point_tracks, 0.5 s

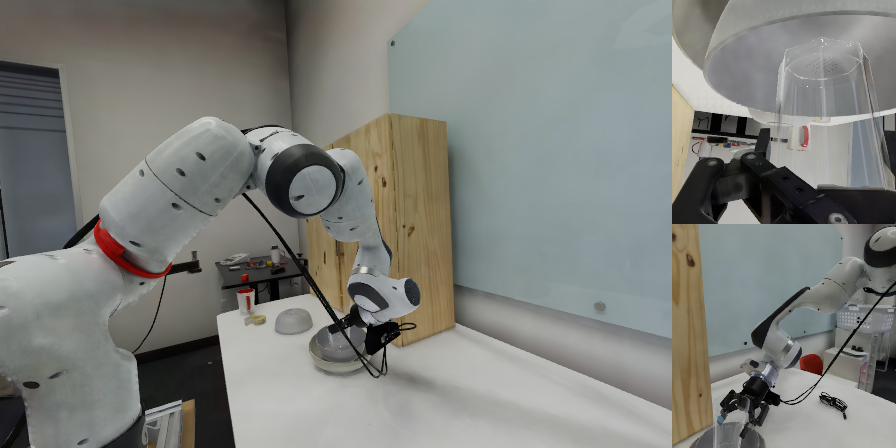R 9 335 897, -53 49 69, -73 15 -67, 81. Camera 498, -6 -100 -5
0: (360.2, 315.5, 0.814)
1: (349.3, 318.7, 0.931)
2: (327.4, 330.8, 0.863)

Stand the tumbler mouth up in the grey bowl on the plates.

0: (361.7, 325.1, 0.817)
1: (347.3, 330.5, 0.920)
2: (334.1, 337.9, 0.880)
